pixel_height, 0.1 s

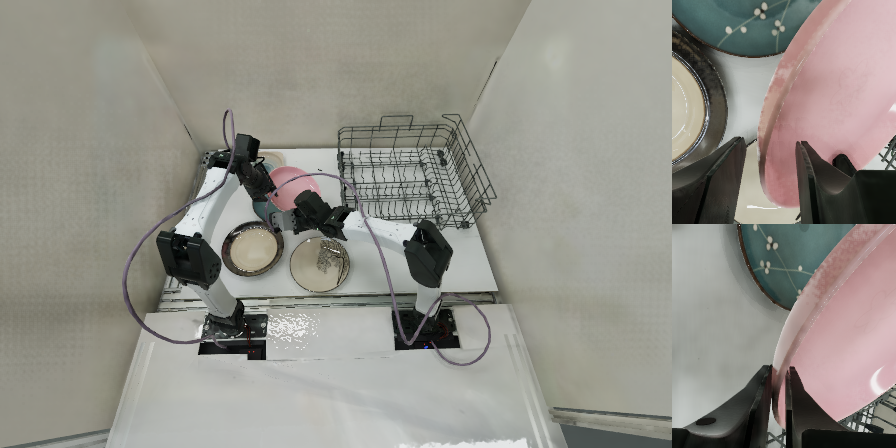R -103 794 510, -59 63 50, -11 -68 73, 7. L -206 740 548, 10 89 44, 85 -31 43, 31. Camera 952, 1 86 51, 100 -2 0

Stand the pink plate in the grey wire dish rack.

R302213162501500502493 L269195213499500500501
